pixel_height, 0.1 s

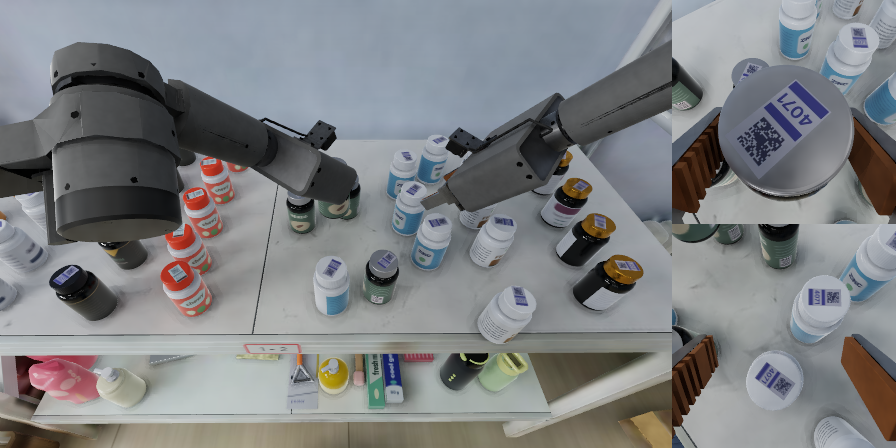R 148 302 330, -44 82 37, 64 0 77, 59. L -5 297 352, 46 70 54, 77 -1 -64, 49. Base. Head 0 49. Camera 453, 0 75 66, 100 0 0

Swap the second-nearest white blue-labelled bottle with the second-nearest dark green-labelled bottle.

R442193147500500500501 L333176156500500500489 B500500500 E500499
